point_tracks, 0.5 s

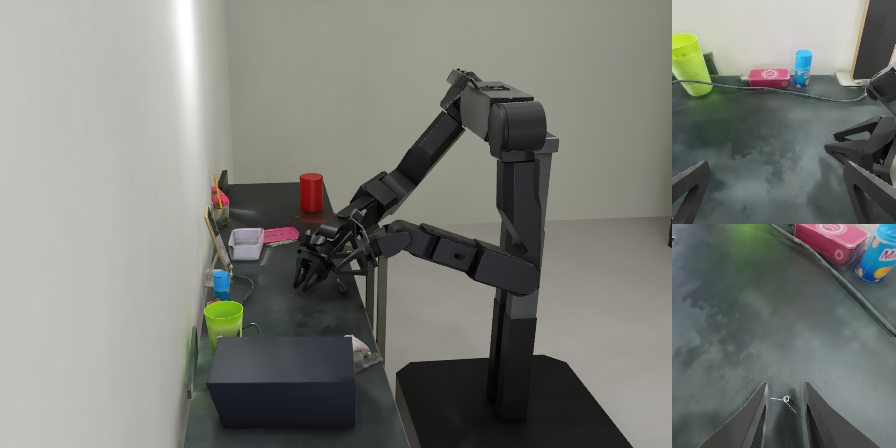R -91 160 1811, -49 79 -38, -79 -21 57, 27. L 3 94 1700, -92 40 4, -10 -32 94, 99. Camera 799, 0 -94 -34
0: (323.9, 248.6, 1.856)
1: (308.1, 287.9, 1.797)
2: (294.3, 283.2, 1.824)
10: (382.4, 242.6, 1.696)
11: (334.9, 253.4, 1.756)
12: (339.9, 271.7, 1.644)

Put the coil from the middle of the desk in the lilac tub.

0: (323.5, 253.3, 1.861)
1: (308.0, 292.8, 1.802)
2: (293.9, 287.9, 1.830)
10: (382.9, 243.7, 1.694)
11: (335.3, 254.4, 1.755)
12: (340.4, 272.8, 1.643)
